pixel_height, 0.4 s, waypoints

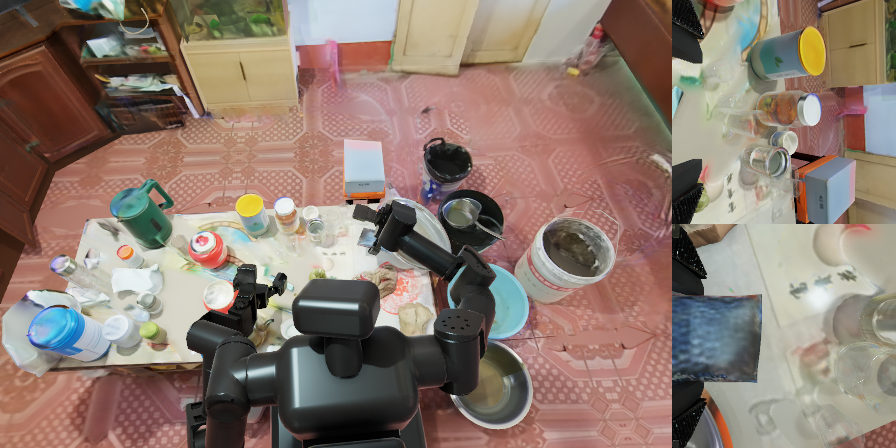R 119 1268 655, -22 96 15, 29 -8 95, 72. L -241 1113 470, 8 58 81, 100 -1 -9, 82. Camera 1335, -2 87 50, 100 2 0

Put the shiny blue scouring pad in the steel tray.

R407230067501557501485
